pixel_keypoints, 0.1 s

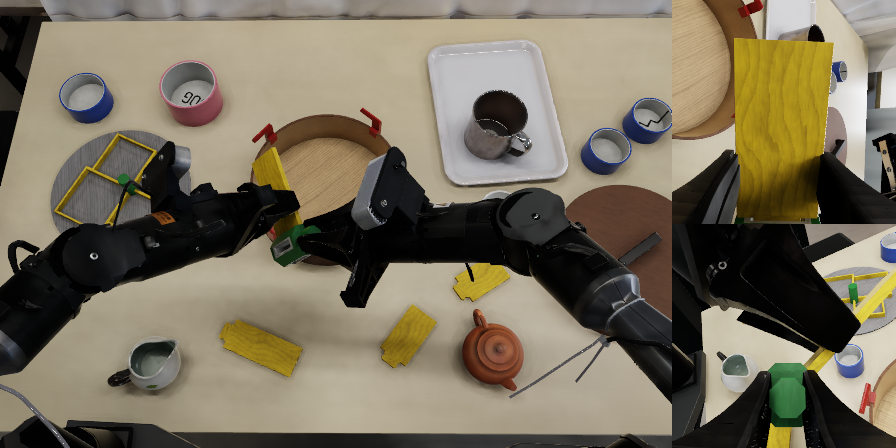R -23 11 633, -89 2 46, 29 -74 60, 18. L -68 -16 661, 68 -23 70, 62 -34 -71, 43. Camera 849, -1 -37 -93

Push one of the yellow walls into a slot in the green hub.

R588520496478528506484506489 L350512495456467500431491489
